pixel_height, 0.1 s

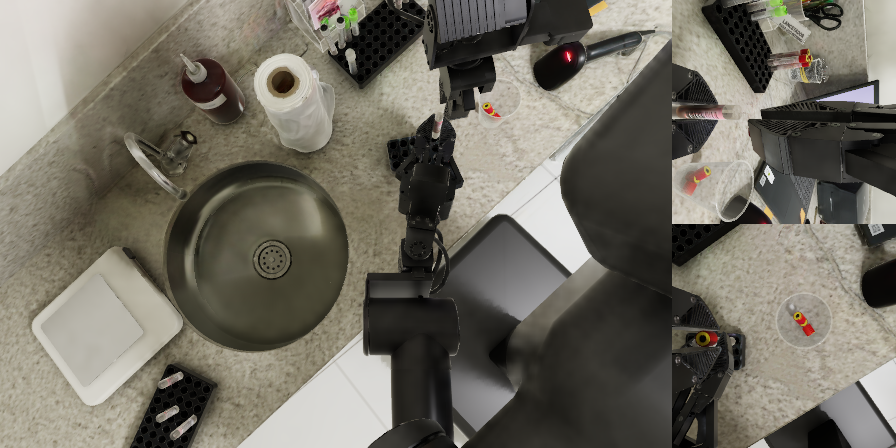R 81 713 287, -2 100 0, 18 0 -98, 15. L 65 782 280, 18 34 92, 98 0 -19, 12. Camera 873, -13 98 15, 99 13 0

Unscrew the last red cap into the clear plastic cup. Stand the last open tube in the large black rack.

R469100149500515499485 L437126091500500500488
